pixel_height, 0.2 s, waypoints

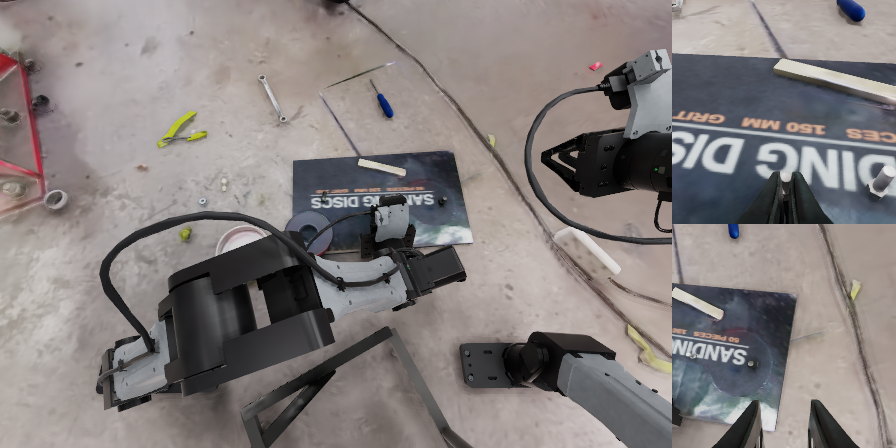R 303 329 224, -18 77 61, 97 6 22, 25. L 85 545 234, -16 35 92, 98 -1 18, 6. Camera 567, 1 94 35, 100 -1 0

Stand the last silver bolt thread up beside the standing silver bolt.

R560156238500500500501 L375210021499500501496
